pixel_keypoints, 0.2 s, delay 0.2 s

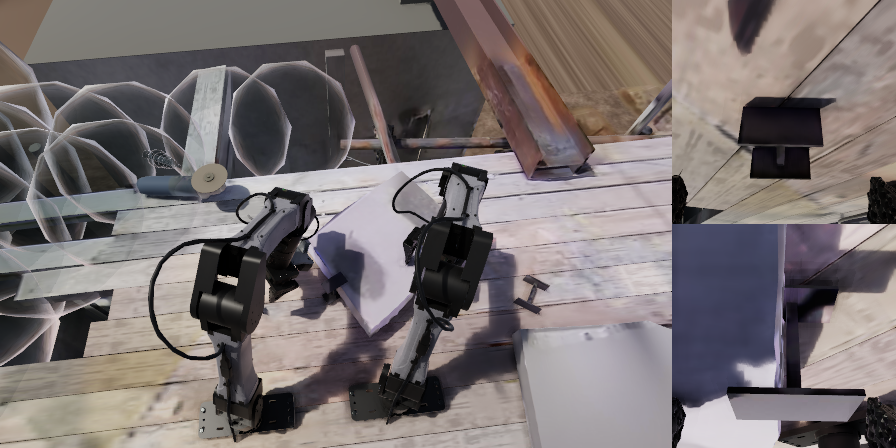R 207 105 918, -22 77 61, 81 48 -32, 85. L -166 141 921, -39 70 60, 57 69 -44, 84. Camera 932, -2 -52 -85

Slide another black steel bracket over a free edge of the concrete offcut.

R609509498569550501611586497 L445540500442618498418563502
